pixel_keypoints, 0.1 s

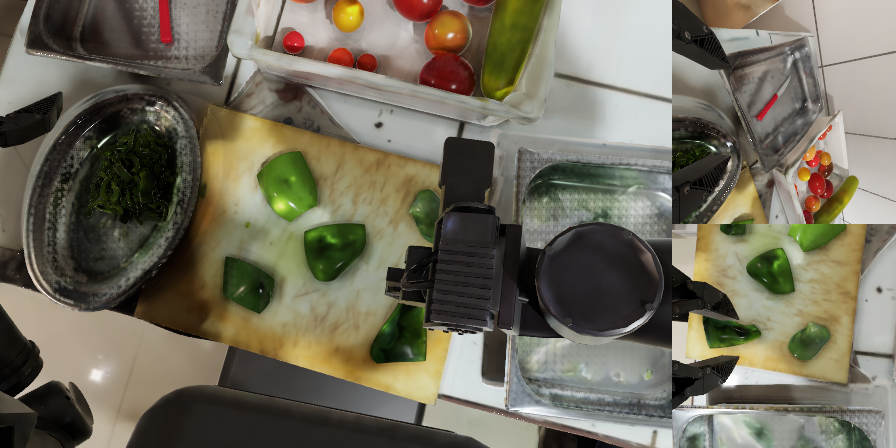R 109 83 675, 3 21 98, 99 15 -6, 48. L -367 -188 685, 50 -53 69, 80 59 -12, 103. Camera 770, 0 -19 -98

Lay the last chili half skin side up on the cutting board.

R639595471587601476648617476
